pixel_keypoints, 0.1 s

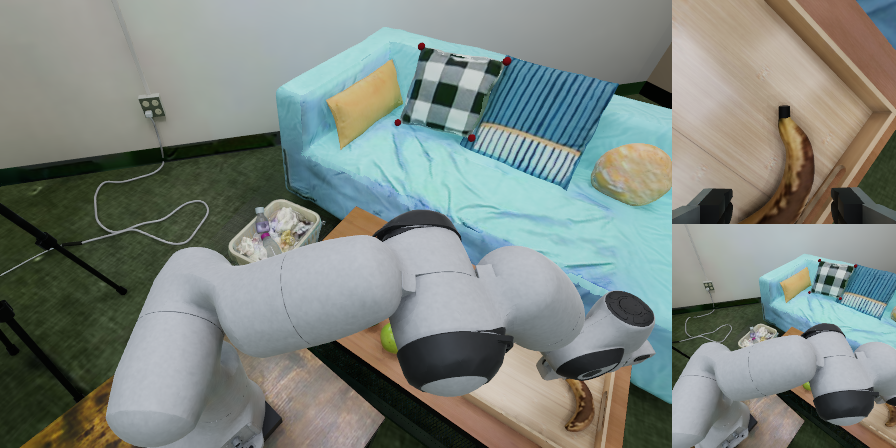R 542 326 794, 21 67 72, 97 -22 -8, 55. Camera 901, 2 -70 -72

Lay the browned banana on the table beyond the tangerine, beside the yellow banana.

R769698505734735504770722505
